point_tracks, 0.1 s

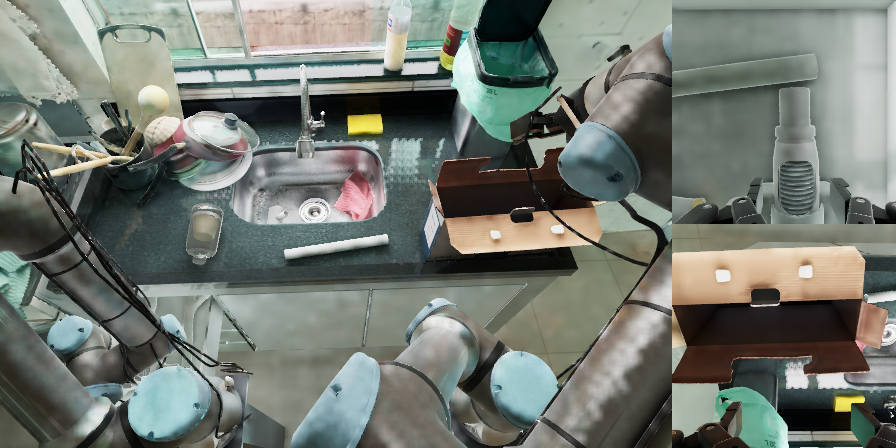R 353 -148 669, 0 6 100, -100 3 0, 88. L -530 384 1043, 3 53 85, 3 85 -53, 57. Camera 917, -2 -53 -85
0: (585.6, 114.6, 0.550)
1: (571.9, 136.9, 0.670)
2: (509.7, 139.0, 0.669)
10: (116.2, 356.0, 0.941)
11: (135.2, 382.1, 1.022)
12: (142.2, 352.1, 1.064)

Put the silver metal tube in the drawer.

0: (585.6, 114.5, 0.550)
1: (571.9, 136.9, 0.670)
2: (509.7, 139.0, 0.669)
10: (115.9, 355.7, 0.940)
11: (134.9, 382.1, 1.020)
12: (142.1, 351.9, 1.062)
